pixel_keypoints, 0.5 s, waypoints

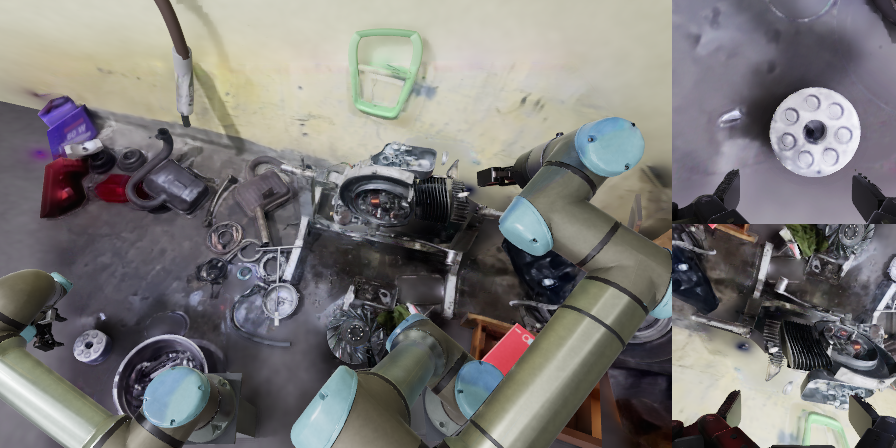R 348 -89 802, 0 3 100, -100 4 -1, 88. L -982 391 1397, 16 48 86, 27 82 -51, 88. Camera 1547, 0 -52 -85

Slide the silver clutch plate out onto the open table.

L205676521234706523231665520
